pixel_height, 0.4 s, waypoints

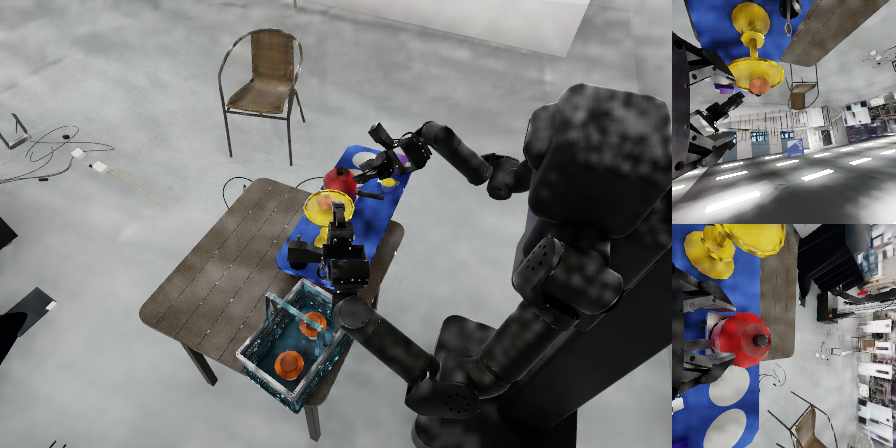R 75 896 1003, -74 62 28, 37 3 93, 56. L -6 776 709, -12 19 97, 12 -97 21, 67. Camera 1192, 0 75 66, 100 0 0

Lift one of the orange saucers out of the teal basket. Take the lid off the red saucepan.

R353163321499500487499 L325228406490504506499
